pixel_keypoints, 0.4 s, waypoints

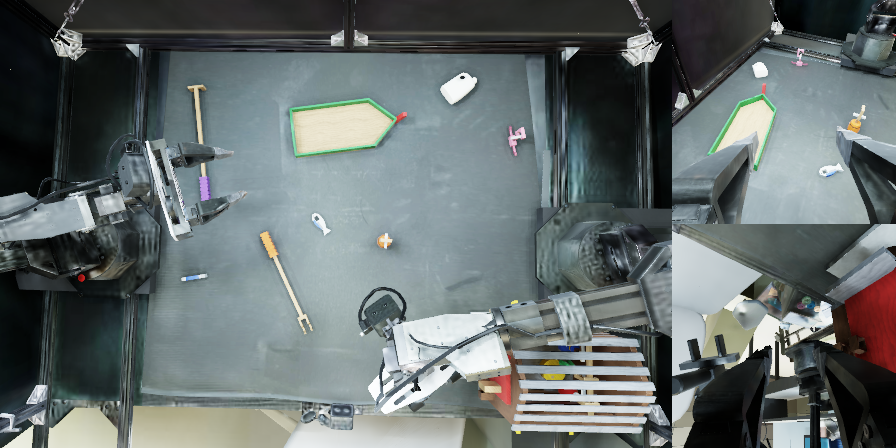R 149 249 655, 29 49 82, 82 -57 5, 31. L -160 -78 662, 94 -28 21, 32 93 -19, 62. Camera 870, -2 -7 -100

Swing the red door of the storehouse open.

R615775361620787393636732398 L320456500
